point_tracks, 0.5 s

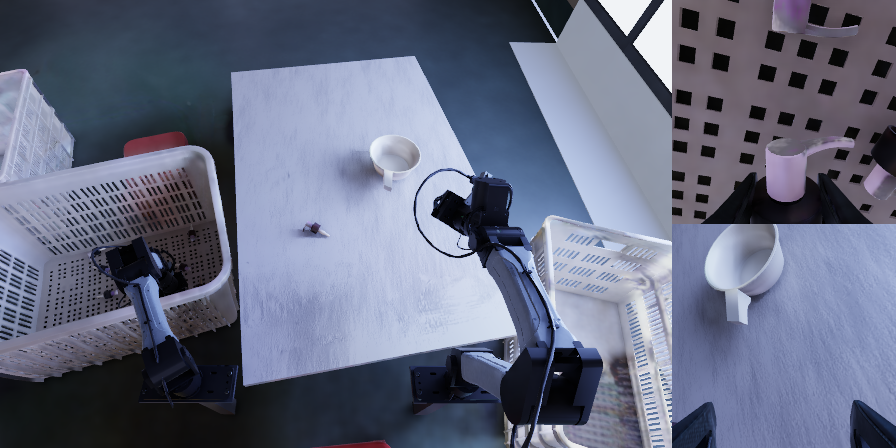R 270 -39 879, -11 -30 95, 86 45 24, 65. L -580 258 1356, -2 50 86, 85 -45 28, 29. Camera 1344, 2 -55 -83
0: (471.7, 222.2, 0.766)
1: (434.6, 199.2, 0.869)
2: (462.7, 215.6, 0.890)
10: (166.4, 281.9, 1.252)
11: (185.2, 290.5, 1.362)
12: (172.3, 297.2, 1.349)

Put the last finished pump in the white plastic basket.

0: (471.7, 222.2, 0.765)
1: (434.5, 199.1, 0.869)
2: (462.7, 215.6, 0.889)
10: (169.0, 287.8, 1.264)
11: (189.9, 295.3, 1.377)
12: (171.0, 305.2, 1.355)
